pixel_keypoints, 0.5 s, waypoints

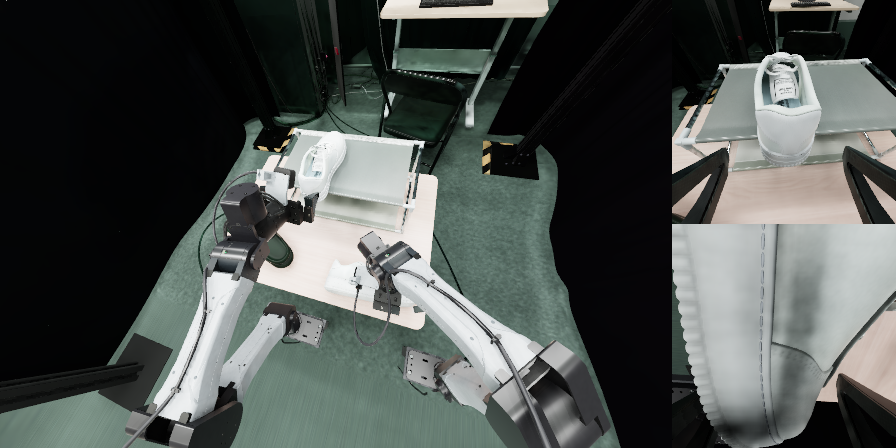R 154 197 600, 16 51 84, 26 -85 46, 90. L -100 -85 545, 37 -59 71, 93 25 -27, 97. Camera 717, -13 -44 -89

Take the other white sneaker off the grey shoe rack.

R556574415550627424555563437 L451483600492454585454441581
